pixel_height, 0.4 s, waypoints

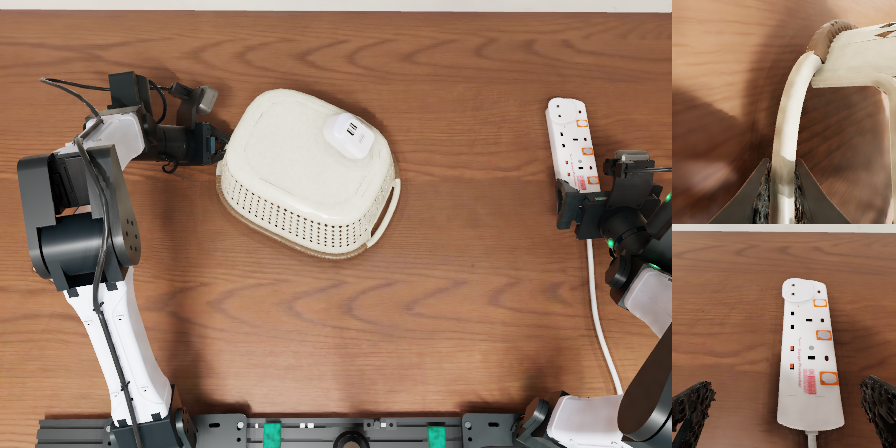R 403 796 339, -7 54 84, 100 -1 9, 92. L -168 871 434, 75 61 27, 66 -68 -31, 12. Camera 893, 1 95 32, 100 -1 0

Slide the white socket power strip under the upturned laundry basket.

R597190082499508502501 L232147022500500500488
